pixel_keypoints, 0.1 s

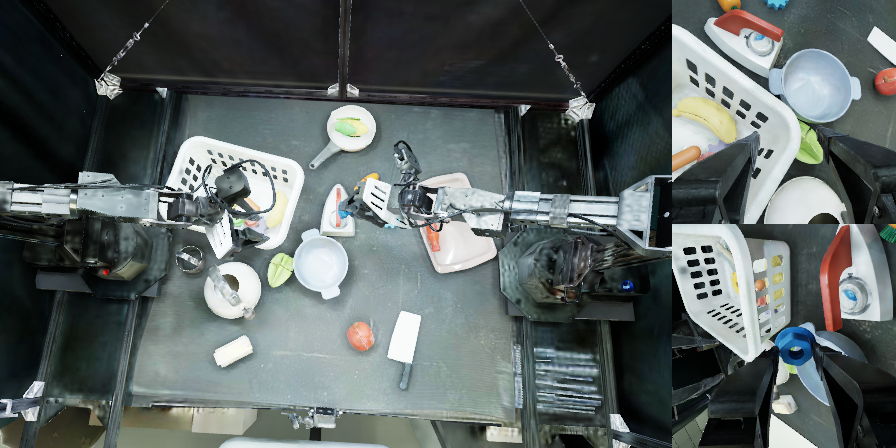R 26 -28 853, -70 0 71, 66 36 66, 25. L -147 8 831, 70 15 70, 35 78 -51, 44. Camera 962, 0 -26 -97

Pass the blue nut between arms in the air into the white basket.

R560489497502485489513494485 L369500500432536484427490488
